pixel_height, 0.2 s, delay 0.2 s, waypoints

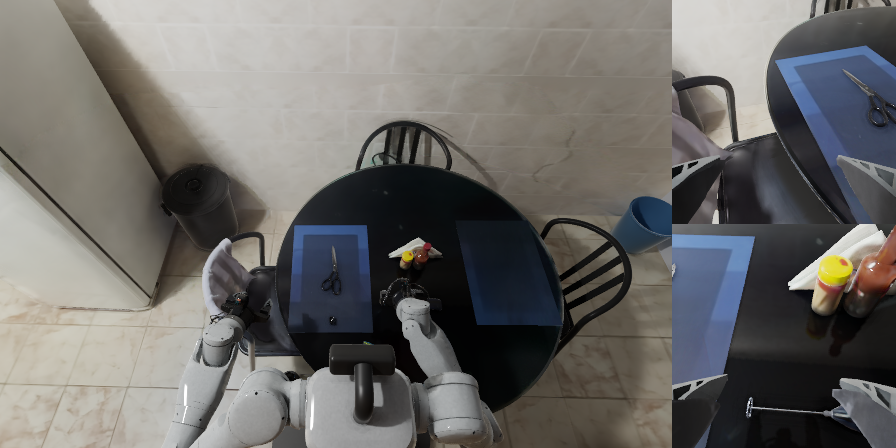R 214 1223 544, -4 74 67, 100 1 4, 79. L -258 1177 506, 22 58 79, 96 2 -28, 79. Camera 1331, 0 83 56, 100 0 0

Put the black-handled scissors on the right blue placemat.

R379287100493507501500 L256298154
